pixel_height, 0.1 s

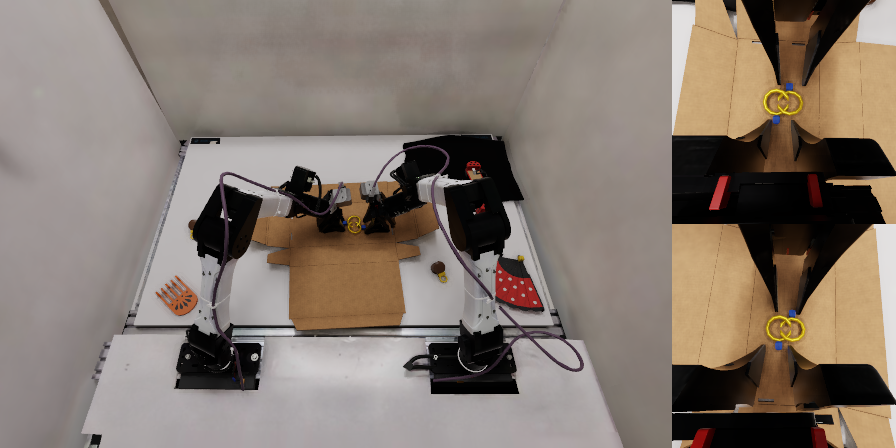R 73 916 589, -85 51 -7, -9 -1 100, 32. L 3 924 608, 85 53 9, 9 2 -100, 33. Camera 946, -2 84 54, 100 2 0

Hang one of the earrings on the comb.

R365226020500500499499 L343222019500500499499
